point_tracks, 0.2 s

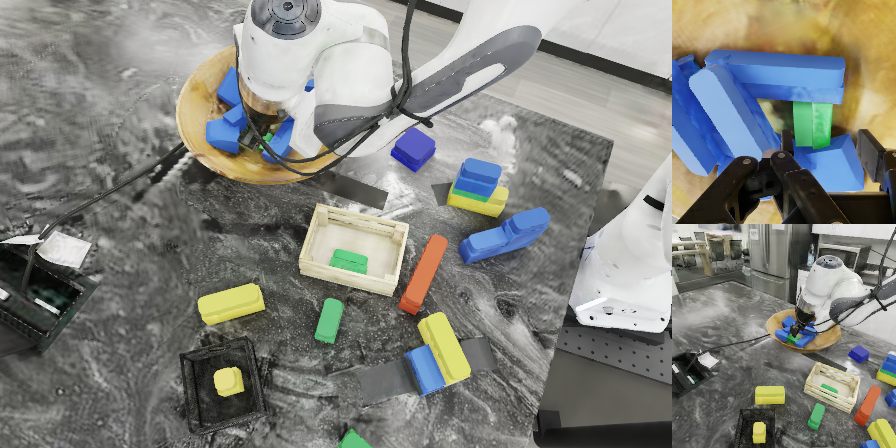R -131 -169 767, -23 14 96, -46 85 -24, 52. Camera 697, 1 -45 -89
0: (268.2, 101.2, 0.652)
1: (272.7, 113.5, 0.776)
2: (252.6, 145.7, 0.759)

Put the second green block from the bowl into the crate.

0: (269.2, 103.7, 0.660)
1: (272.2, 115.7, 0.784)
2: (253.4, 148.0, 0.766)
